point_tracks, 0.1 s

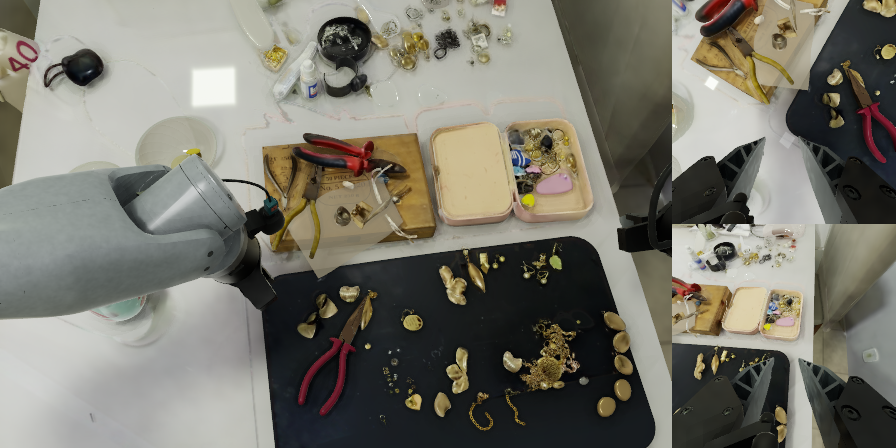R 361 -7 773, -12 -14 98, 98 -18 9, 28. L -111 61 813, 11 24 96, 61 75 -26, 39. Camera 830, 0 -43 -90
0: (705.2, 234.1, 0.655)
1: (618.2, 222.0, 0.771)
2: (655.6, 214.9, 0.776)
10: (221.1, 253.2, 0.698)
11: (261.8, 290.1, 0.806)
12: (235.0, 254.3, 0.821)

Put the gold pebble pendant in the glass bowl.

0: (705.1, 233.9, 0.655)
1: (618.2, 221.8, 0.771)
2: (655.4, 214.8, 0.776)
10: (249.8, 267.4, 0.690)
11: (284.9, 307.4, 0.796)
12: (260.6, 267.6, 0.814)
